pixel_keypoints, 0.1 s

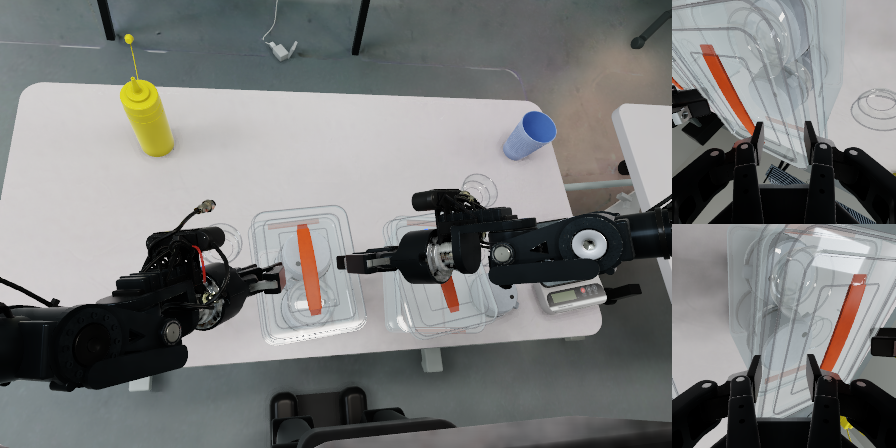R 26 58 710, -71 9 69, -69 6 -72, 42. L -108 72 677, 34 -12 93, -93 7 35, 42. Camera 851, 17 -35 -92

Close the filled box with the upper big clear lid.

R572551503520554498498561501 L386604506417574503450572504
